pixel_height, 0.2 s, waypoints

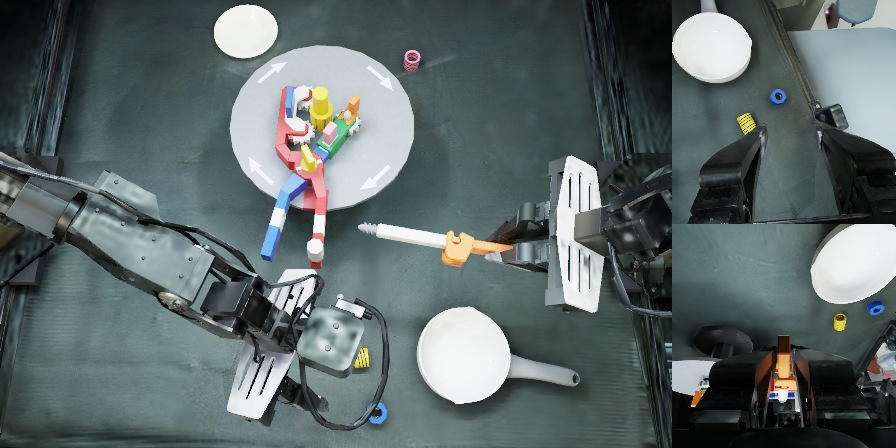R 172 614 181, -51 86 6, -16 -2 -99, 10. L -11 645 43, 54 77 -33, -33 -17 -93, 42. Camera 776, 0 95 33, 100 0 0

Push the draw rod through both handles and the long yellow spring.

R484250129502500497490 L345371093513477529501
